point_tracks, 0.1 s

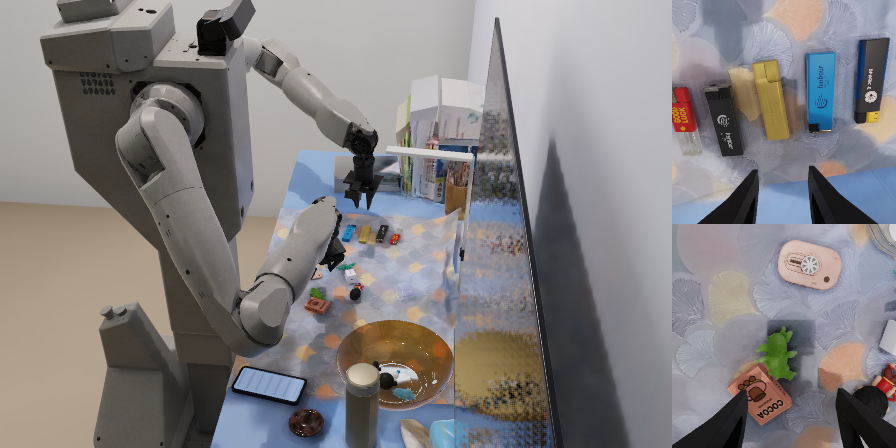R -41 123 1977, -8 70 71, 89 -27 37, 55. L 79 -56 2212, 0 83 56, -94 -19 29, 30. Camera 1304, 0 -83 -56
0: (323.7, 239.4, 1.892)
1: (307.4, 275.0, 1.963)
2: (333.0, 266.7, 1.991)
10: (363.9, 169.5, 2.145)
11: (355.0, 203.4, 2.220)
12: (371.3, 206.6, 2.205)

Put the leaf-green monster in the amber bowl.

0: (322.0, 244.8, 1.903)
1: (304.9, 279.9, 1.973)
2: (330.8, 271.8, 2.002)
10: (363.7, 168.9, 2.147)
11: (354.6, 202.8, 2.221)
12: (371.4, 205.9, 2.207)
